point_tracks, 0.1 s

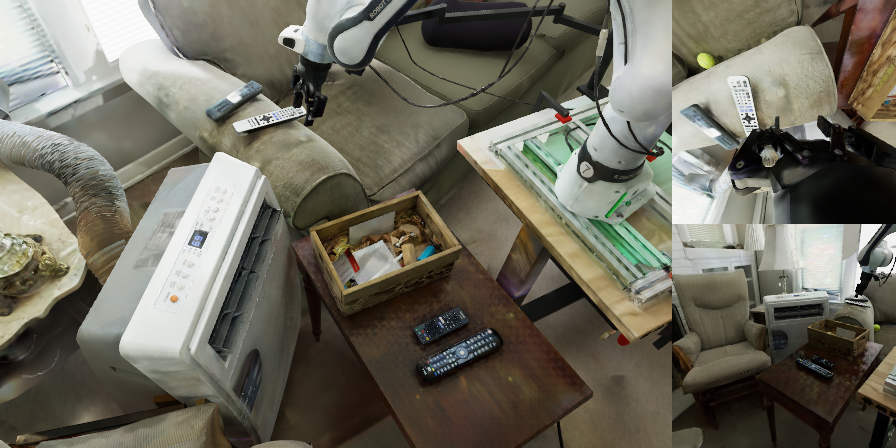R -84 -274 1193, -25 65 72, 43 74 -52, 70. Camera 1023, 0 -60 -80
0: (312.7, 72.8, 1.106)
1: (295.5, 103.9, 1.216)
2: (309.8, 126.1, 1.169)

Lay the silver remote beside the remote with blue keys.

0: (299.5, 67.4, 1.141)
1: (283.1, 99.5, 1.248)
2: (296.7, 120.0, 1.199)
